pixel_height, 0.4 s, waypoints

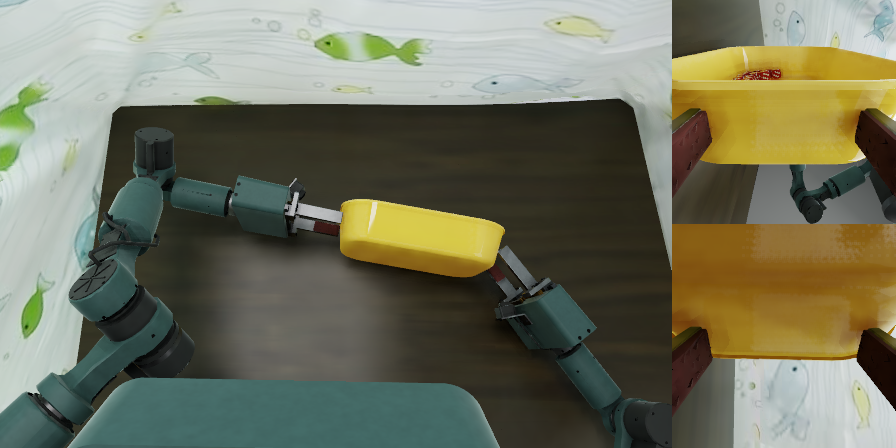R 248 745 189, -57 -6 82, 3 -100 -6, 68. L -6 731 245, 98 7 -19, 6 -100 -6, 67. Camera 839, 0 95 32, 100 0 0

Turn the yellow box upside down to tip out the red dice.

R497263090494501502499 L334225103494499501499
